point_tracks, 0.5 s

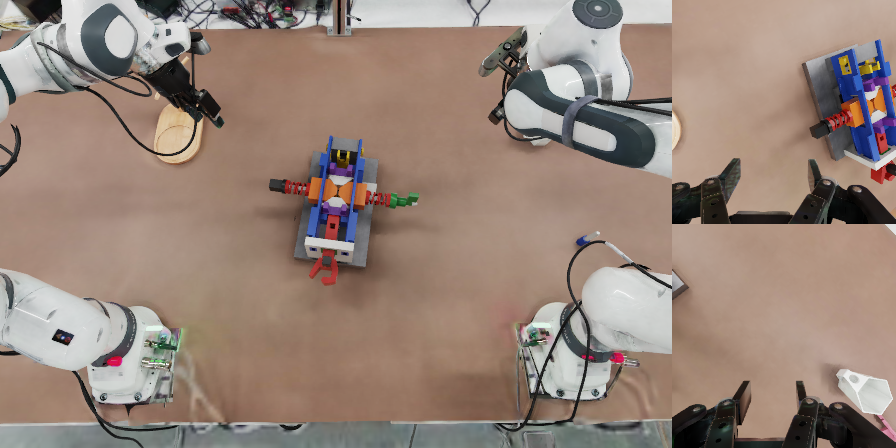R 385 -257 919, 2 15 99, 73 -68 8, 45. L -287 -233 903, 34 43 84, 82 31 -49, 67. Camera 1039, 0 -34 -94
0: (526.5, 86.9, 0.801)
1: (493.3, 121.5, 0.916)
2: (512.7, 103.0, 0.922)
10: (173.1, 82.7, 0.803)
11: (222.1, 124.9, 0.882)
12: (196.7, 117.8, 0.925)

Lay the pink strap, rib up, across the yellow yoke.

0: (591.7, 81.9, 0.839)
1: (556.0, 114.6, 0.957)
2: (567.8, 90.9, 0.960)
10: (173.2, 82.7, 0.803)
11: (222.1, 124.9, 0.882)
12: (196.7, 117.9, 0.925)
